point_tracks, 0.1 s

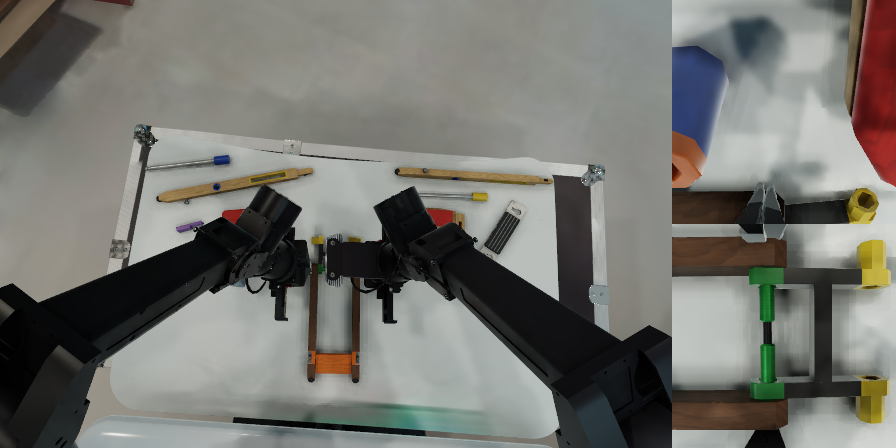R 50 75 743, -37 20 91, 2 -98 22, 0. L -49 73 744, 37 22 90, 3 -97 23, 0. Camera 759, 0 -22 -98
0: (403.3, 260.7, 0.634)
1: (366.2, 275.7, 0.740)
2: (366.2, 263.6, 0.745)
10: (269.3, 257.3, 0.636)
11: (306.5, 262.5, 0.747)
12: (305.9, 274.5, 0.742)

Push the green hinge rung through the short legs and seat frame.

0: (413.4, 258.6, 0.616)
1: (373.7, 274.3, 0.723)
2: (373.8, 261.9, 0.727)
10: (259.3, 254.2, 0.618)
11: (299.0, 259.9, 0.728)
12: (298.4, 272.2, 0.723)
